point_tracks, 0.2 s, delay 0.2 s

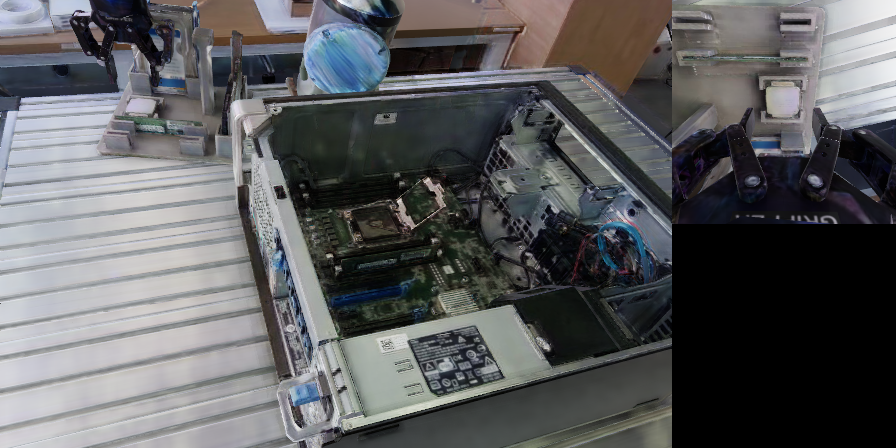R -317 -231 782, -12 65 75, -99 -6 -12, 60. Camera 520, 12 -68 -72
0: (118.9, 2.3, 0.691)
1: (160.9, 79.5, 0.786)
2: (107.8, 74.9, 0.777)

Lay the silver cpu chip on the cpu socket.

0: (121.4, 15.3, 0.705)
1: (162.5, 89.7, 0.800)
2: (110.2, 85.3, 0.791)
